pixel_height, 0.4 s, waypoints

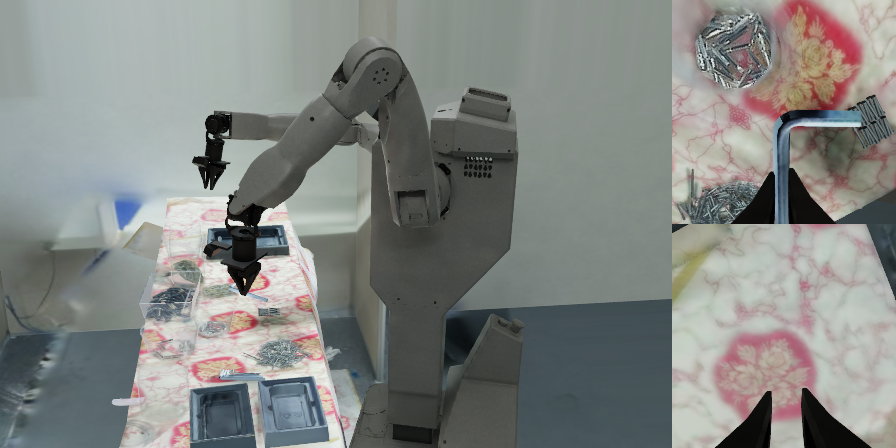R -428 739 2400, -17 97 -16, -94 -11 33, 18. L -221 761 1623, -5 100 7, 46 -4 89, 8. Base. Head 22 56. Camera 866, 0 34 94, 100 0 0

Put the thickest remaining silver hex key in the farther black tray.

R209186124499503497499 L246278110500512503495 B500500500
